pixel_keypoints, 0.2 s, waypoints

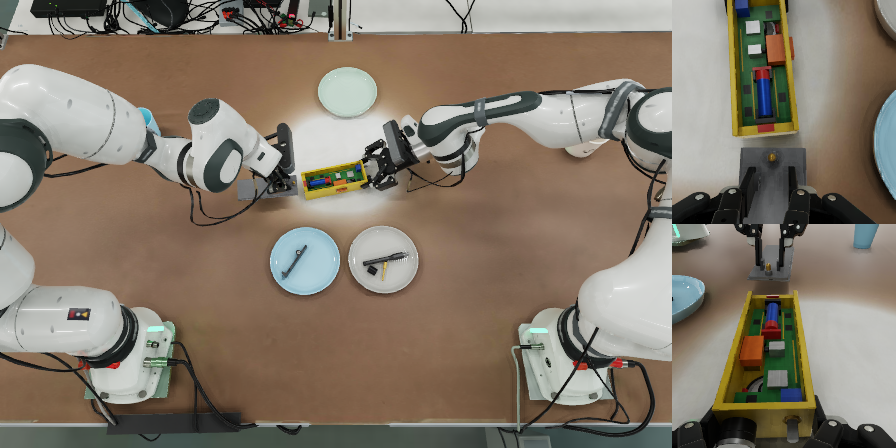R 70 -141 1160, -82 35 44, -21 -92 34, 71. L -137 -113 1091, 35 31 89, 11 92 -37, 31. Camera 1055, -1 -35 -94

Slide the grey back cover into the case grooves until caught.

R562402509528440515523416504 L431410509454444513453434503
